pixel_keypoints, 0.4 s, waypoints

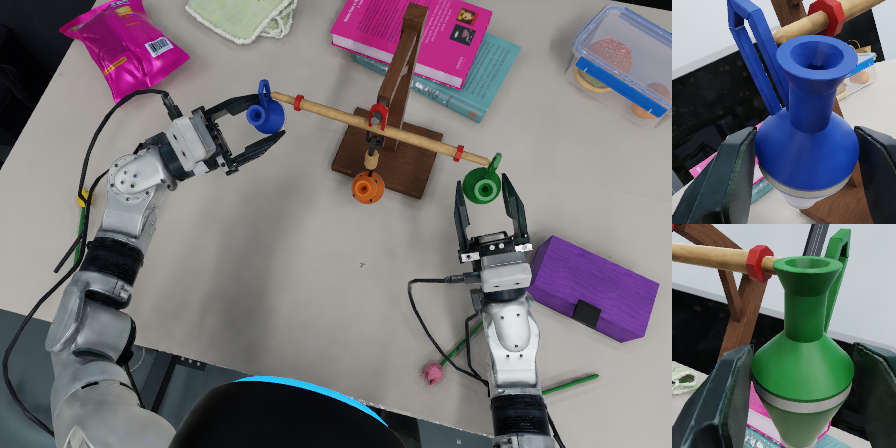R 165 -42 549, -24 -96 -14, 96 -21 -20, 42. L -81 -130 588, 90 -44 1, 43 90 7, 42. Camera 693, 0 -37 -93

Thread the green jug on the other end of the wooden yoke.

R651586504609444503651430509 L360414496459376495441322497
